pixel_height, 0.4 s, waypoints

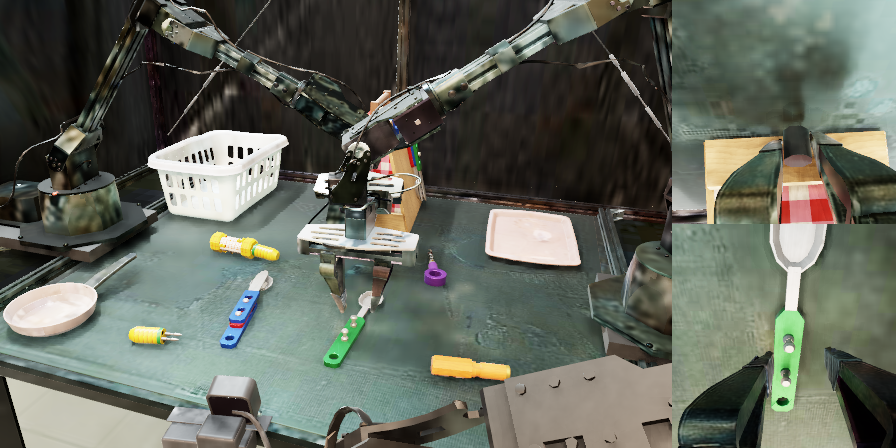R 29 388 635, 2 100 0, 96 -2 -27, 34. L 52 400 935, 10 93 35, -96 1 27, 18. Camera 432, 0 40 92, 100 0 0

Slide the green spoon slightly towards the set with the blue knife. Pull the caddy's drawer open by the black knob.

R354298052498392501501 L365221032500500500482
